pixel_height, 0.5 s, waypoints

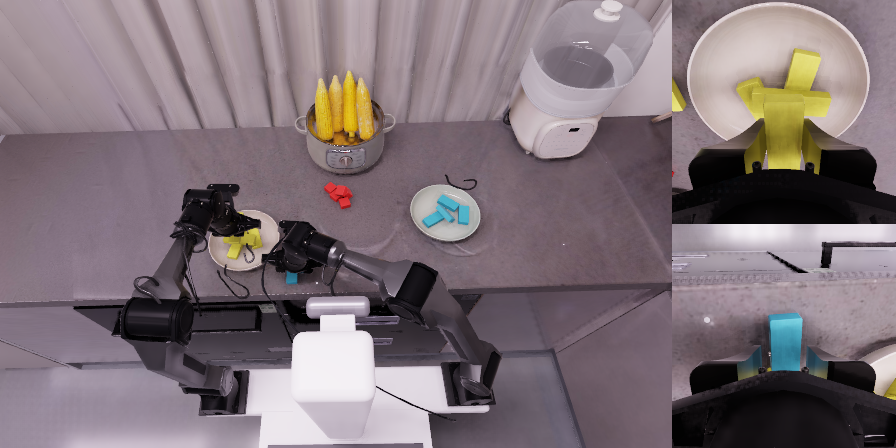R -138 883 450, -20 96 18, -98 -19 -3, 41. L -287 817 526, 0 96 29, -100 -1 2, 28. Camera 913, -2 83 56, 100 3 0

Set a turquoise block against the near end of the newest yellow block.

R325233086510530508540 L235231097499500500472
